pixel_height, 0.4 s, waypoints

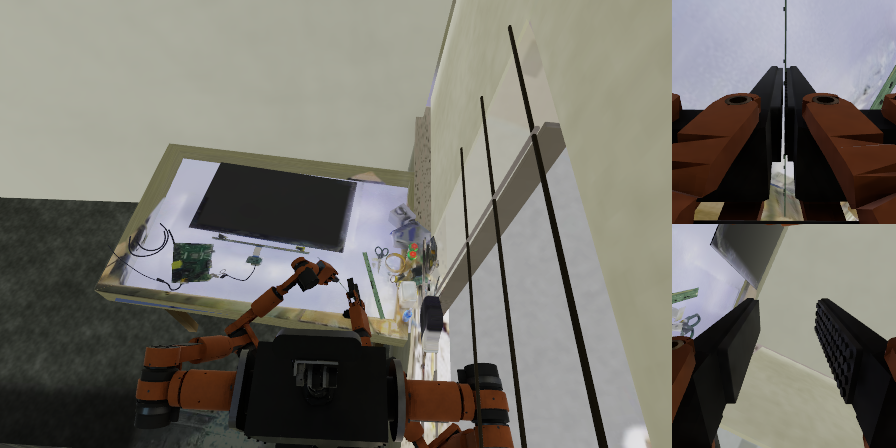R 61 1209 536, -13 19 97, -40 -91 12, 34. L 0 1369 632, 37 90 24, 70 -44 56, 1. Camera 1408, 0 84 55, 100 0 0

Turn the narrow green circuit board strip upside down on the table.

R353285200500500500502 L336282027505504500499
